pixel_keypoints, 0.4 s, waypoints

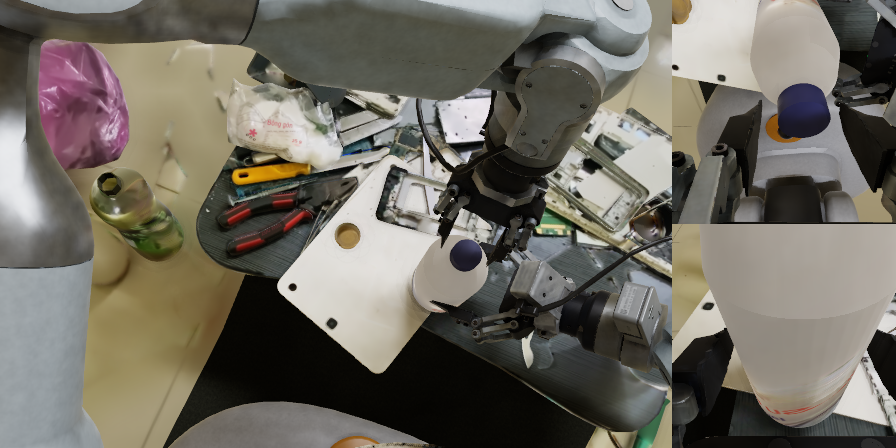R 137 62 871, -82 -24 53, 43 -86 28, 75. L 139 28 757, -12 55 83, 90 41 -14, 48. Camera 1235, 0 -31 -95

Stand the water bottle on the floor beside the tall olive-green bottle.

R705619500599618503623535497 L651440492663544500595537490
